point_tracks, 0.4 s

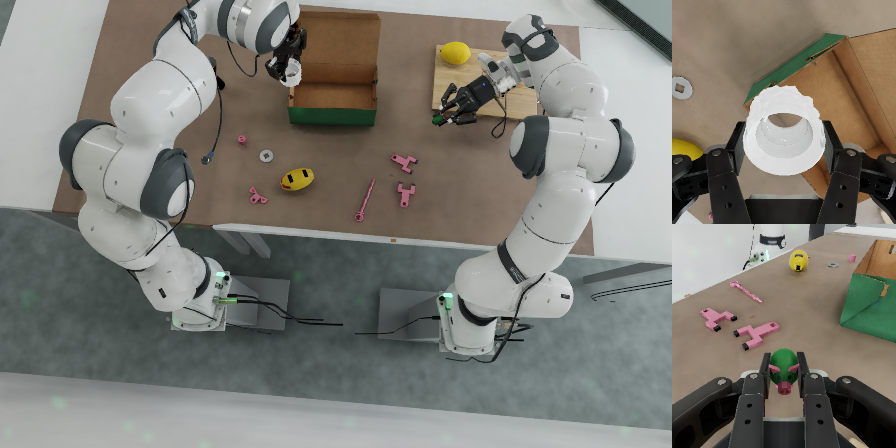R 305 -310 1230, -81 52 25, -47 -85 23, 26. L -124 -416 1126, 0 24 97, 58 -79 20, 62. Camera 1182, 1 -26 -97
0: (476.1, 94.6, 1.199)
1: (443.6, 125.2, 1.225)
2: (435.4, 112.9, 1.235)
10: (284.7, 40.4, 1.010)
11: (299.1, 59.5, 1.134)
12: (280.8, 81.0, 1.118)

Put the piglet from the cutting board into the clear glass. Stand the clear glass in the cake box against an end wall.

0: (476.2, 94.1, 1.200)
1: (441.4, 121.3, 1.228)
2: (437.8, 115.8, 1.233)
10: (315.9, 37.5, 1.011)
11: (321.7, 62.4, 1.132)
12: (313.6, 74.2, 1.122)
